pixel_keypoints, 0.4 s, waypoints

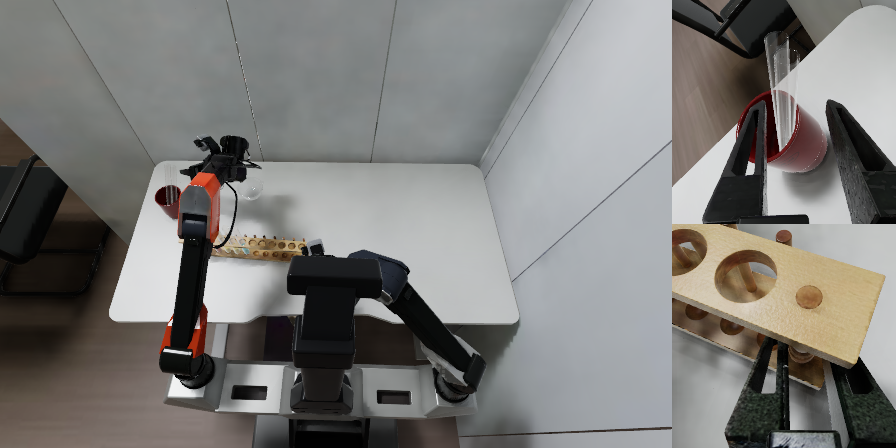R -76 91 1104, -30 -45 84, 94 -27 19, 16. L -451 -164 1112, -91 -10 40, 41 -37 84, 33. Camera 1041, 2 -51 -86

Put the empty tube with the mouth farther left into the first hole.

R486579500471546501479543499 L370423519348418521333425515
